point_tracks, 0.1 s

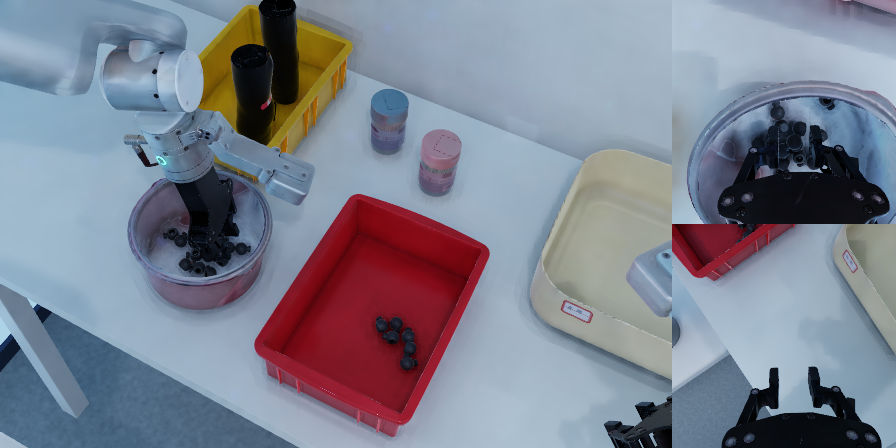R 254 168 692, -23 19 96, 87 -39 29, 27. L -133 17 978, 17 61 78, -21 79 -57, 27. Camera 853, 0 -59 -81
0: (735.9, 430.3, 0.577)
1: (615.5, 436.3, 0.685)
2: (658.8, 410.2, 0.699)
10: (193.8, 172.1, 0.885)
11: (219.1, 254.2, 0.964)
12: (230.3, 222.5, 0.991)

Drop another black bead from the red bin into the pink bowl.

0: (735.6, 430.2, 0.577)
1: (615.4, 436.1, 0.685)
2: (658.7, 410.1, 0.699)
10: (193.6, 173.1, 0.886)
11: (218.4, 255.4, 0.966)
12: (229.8, 223.5, 0.993)
